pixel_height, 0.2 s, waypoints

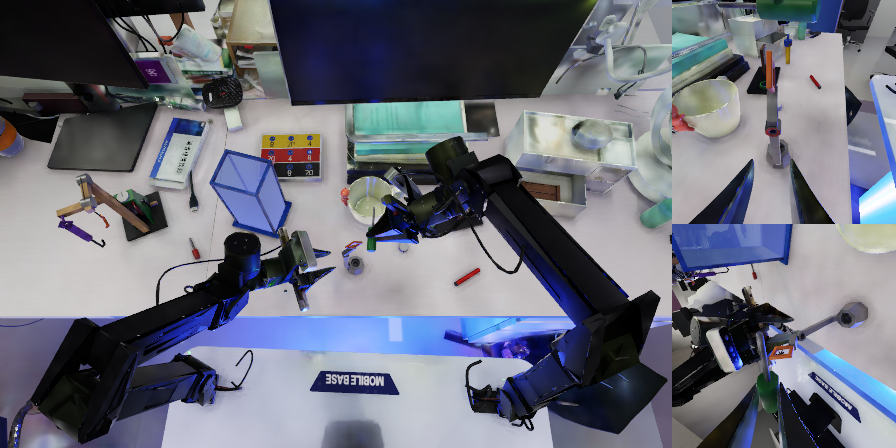R 46 674 257, -80 57 -18, 59 81 -5, 16. L -47 769 240, 89 34 29, 30 0 -95, 29. Camera 866, -4 92 38, 100 4 0

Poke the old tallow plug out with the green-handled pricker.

R381227192472522508484 L328262097500501499501
